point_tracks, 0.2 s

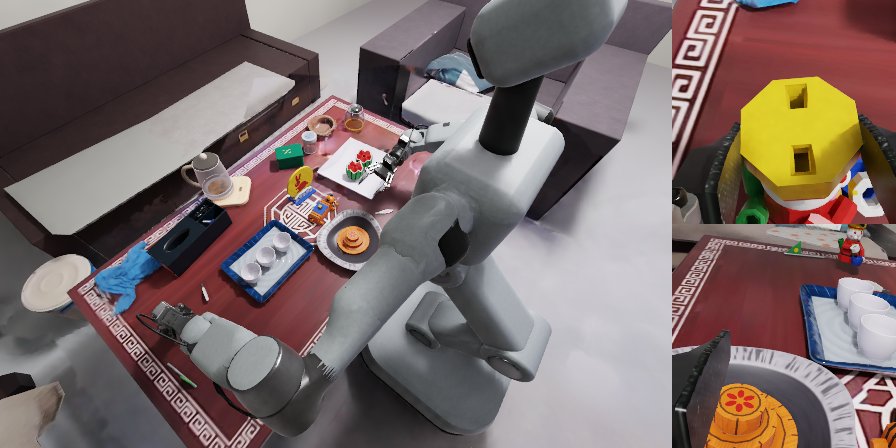R 116 -132 1091, -66 69 -30, -75 -62 22, 71. L -519 285 888, -69 10 71, 42 -74 52, 46. Camera 1035, 0 -56 -83
0: (386.2, 168.8, 1.127)
1: (376.4, 196.2, 1.081)
2: (357.6, 181.9, 1.102)
10: (178.4, 322.6, 0.802)
11: (174.0, 307.4, 0.905)
12: (158.3, 327.1, 0.871)

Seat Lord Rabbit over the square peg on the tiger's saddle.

0: (386.0, 168.7, 1.126)
1: (375.9, 196.5, 1.081)
2: (356.9, 181.5, 1.101)
10: (181.2, 317.4, 0.799)
11: (175.9, 303.5, 0.900)
12: (163.0, 318.8, 0.873)
